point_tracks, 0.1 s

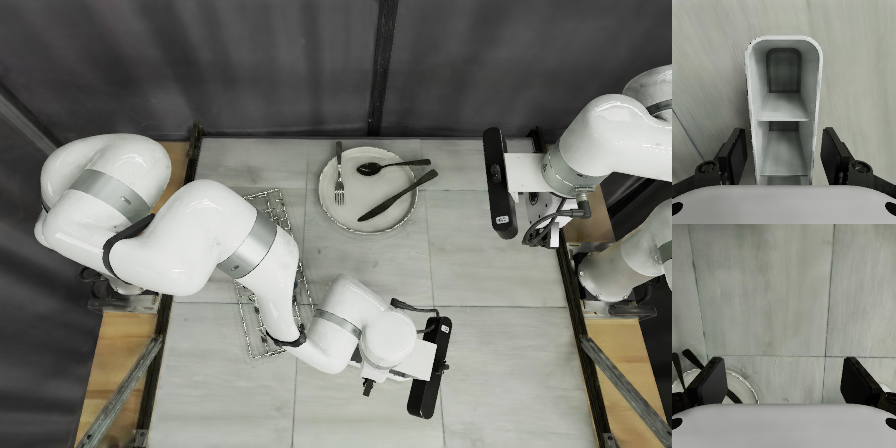R 340 -11 770, 4 37 93, -2 93 -37, 89. L 78 275 881, 0 41 91, -31 87 -39, 64. Camera 984, 0 -41 -91
0: (554.7, 187.3, 0.659)
1: (521.7, 190.4, 0.790)
2: (530.7, 246.5, 0.750)
10: (379.8, 350.0, 0.772)
11: (368.5, 378.7, 0.865)
12: (379.7, 338.3, 0.898)

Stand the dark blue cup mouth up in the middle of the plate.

10: (382.0, 344.4, 0.732)
11: (370.0, 375.5, 0.825)
12: (381.7, 333.1, 0.858)
